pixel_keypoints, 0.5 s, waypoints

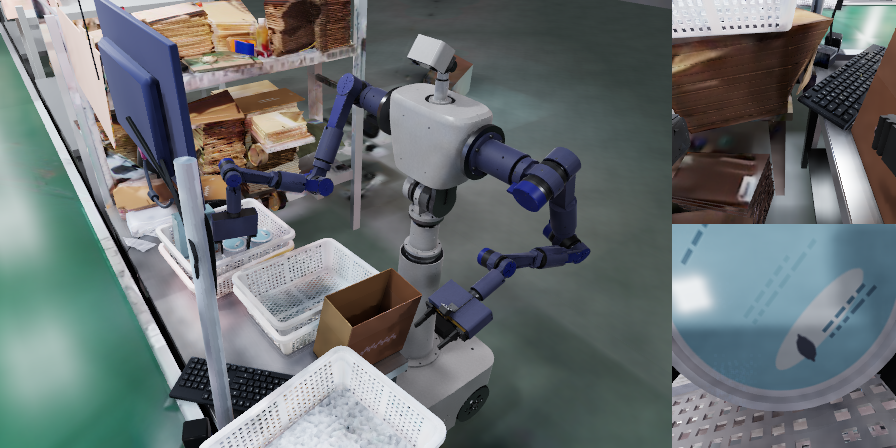R -347 83 1718, -10 78 62, 92 -16 36, 82. L 243 283 1287, -79 58 -22, -55 -48 69, 82. Camera 1188, 0 -83 -56

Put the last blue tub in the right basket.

R399487488385533487414524490 L627620500580644500607681500
